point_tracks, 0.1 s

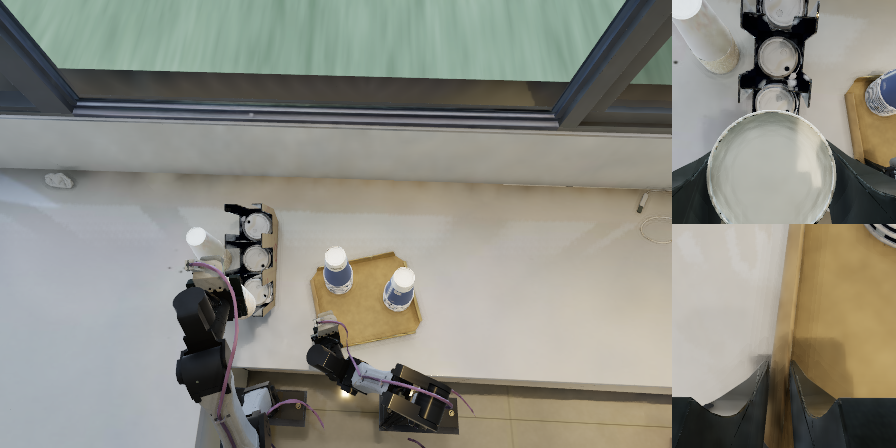R -46 319 1318, -30 -57 77, 95 -26 18, 13. L -244 147 967, -4 -54 84, 100 -9 -1, 55. Camera 1362, -2 -39 -92
0: (332.6, 360.3, 1.226)
1: (316.0, 330.2, 1.315)
2: (326.2, 326.9, 1.321)
10: (216.8, 329.8, 0.866)
11: (243.6, 288.2, 0.966)
12: (210.2, 291.3, 0.967)

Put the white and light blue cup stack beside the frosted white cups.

0: (332.8, 360.0, 1.226)
1: (318.5, 329.0, 1.316)
2: (324.8, 327.0, 1.319)
10: (192.1, 330.1, 0.858)
11: (207.1, 286.8, 0.956)
12: (191.4, 289.0, 0.953)
